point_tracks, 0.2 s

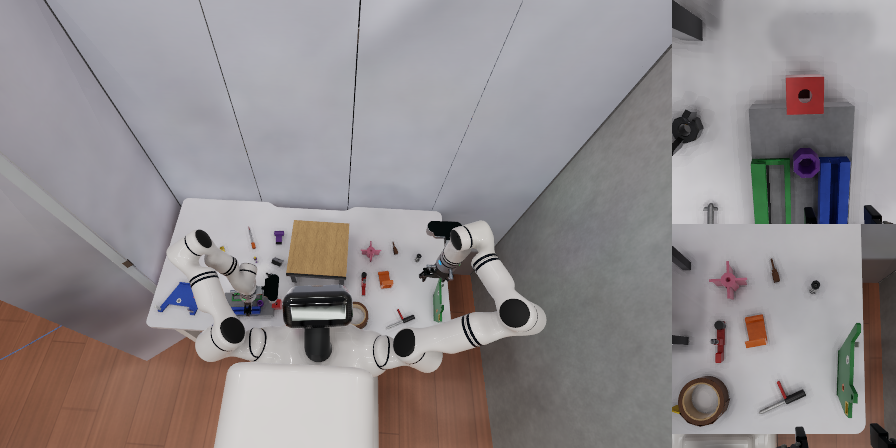R 310 172 1171, -2 43 90, 100 3 1, 55. L -332 314 1414, -17 47 87, 1 88 -48, 42. Camera 1465, 0 -48 -88
0: (444.6, 265.6, 1.063)
1: (422.0, 277.8, 1.171)
2: (445.6, 278.6, 1.171)
10: (248.2, 296.5, 1.310)
11: (248.3, 314.0, 1.399)
12: (250.0, 298.1, 1.429)

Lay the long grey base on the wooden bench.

0: (444.6, 265.5, 1.063)
1: (422.0, 277.8, 1.171)
2: (445.6, 278.6, 1.171)
10: (249.9, 299.8, 1.333)
11: (249.9, 317.0, 1.421)
12: (251.6, 301.3, 1.451)
